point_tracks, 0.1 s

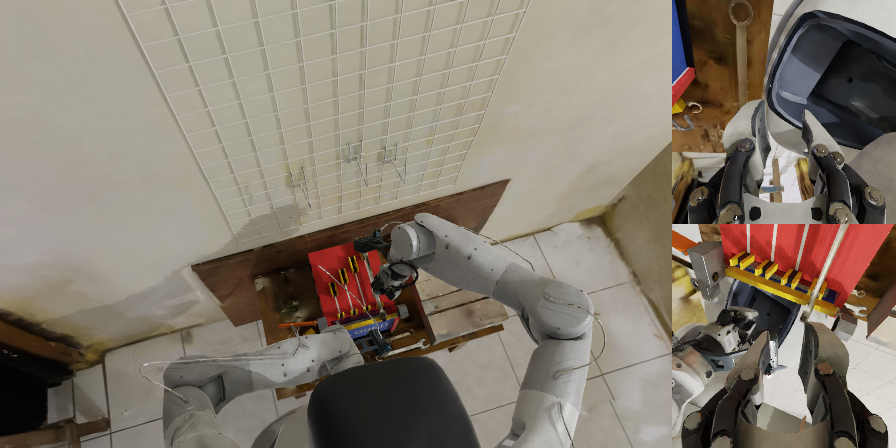R 110 175 1254, -28 58 76, 84 -24 49, 25. L 41 399 1312, 15 49 86, 49 72 -49, 28. Camera 1481, -1 -41 -91
0: (397.9, 269.1, 1.162)
1: (372.9, 296.5, 1.243)
2: (387.1, 291.1, 1.265)
10: (345.6, 365.1, 1.209)
11: (356.3, 384.4, 1.301)
12: (346.9, 368.3, 1.324)

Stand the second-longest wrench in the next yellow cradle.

0: (397.9, 269.0, 1.162)
1: (372.8, 296.4, 1.243)
2: (387.1, 290.9, 1.265)
10: (349.5, 361.2, 1.236)
11: (356.1, 379.2, 1.332)
12: (348.1, 362.4, 1.354)
